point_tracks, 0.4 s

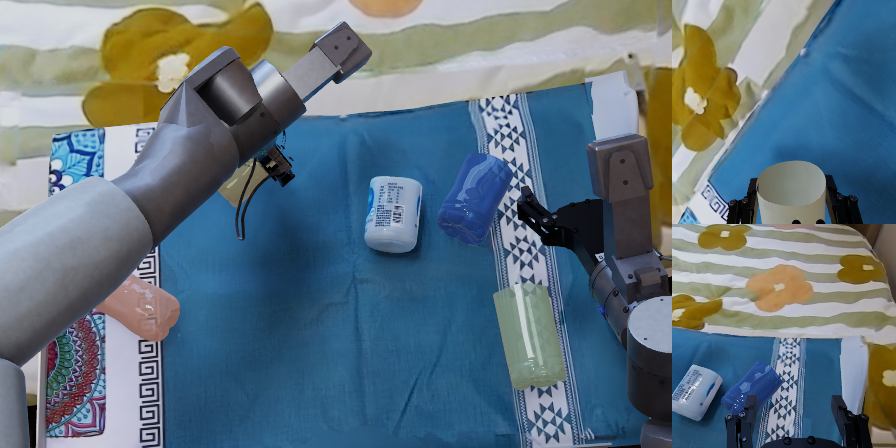R 233 -34 1022, -16 -55 82, 98 -19 6, 70. L -87 -83 1151, -1 8 100, 67 74 -5, 59. Camera 1121, 0 -35 -94
0: (610.2, 259.2, 0.924)
1: (522.4, 199.1, 1.020)
2: (608.3, 182.3, 1.025)
10: (252.5, 133.4, 1.032)
11: (283.0, 176.8, 1.149)
12: (237.2, 126.0, 1.154)

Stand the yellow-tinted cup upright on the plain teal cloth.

10: (249.3, 131.6, 1.021)
11: (282.2, 172.5, 1.138)
12: (240.4, 125.4, 1.143)
